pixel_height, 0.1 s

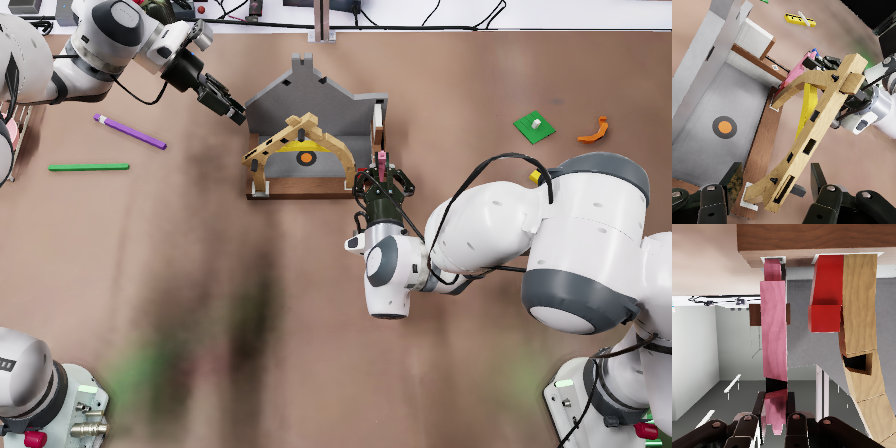R 110 999 658, -1 -1 100, -100 1 -1, 18. L -190 922 718, 73 62 -28, 17 -56 -81, 59. Camera 1147, 1 89 45, 100 -1 0

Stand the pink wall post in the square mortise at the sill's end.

R382159149501501500482 L240114225500500500501
